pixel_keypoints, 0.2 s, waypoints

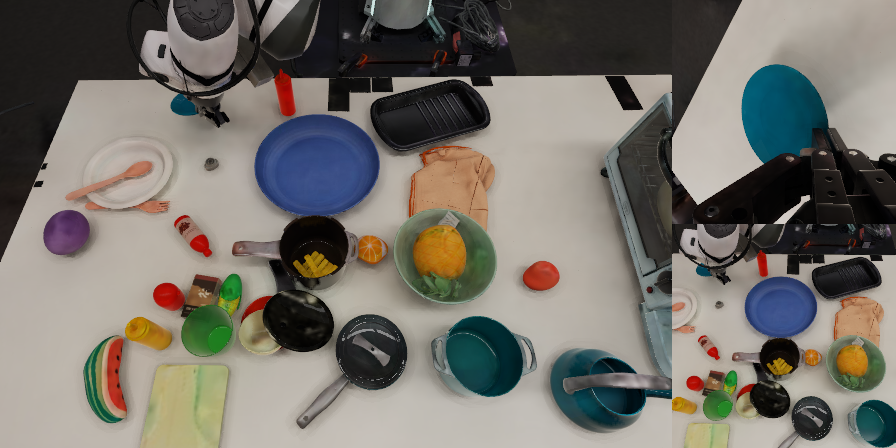R -265 -230 767, -32 6 94, 56 81 14, 5. Camera 661, 0 -45 -89

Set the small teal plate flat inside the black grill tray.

R369290498367320499372332497
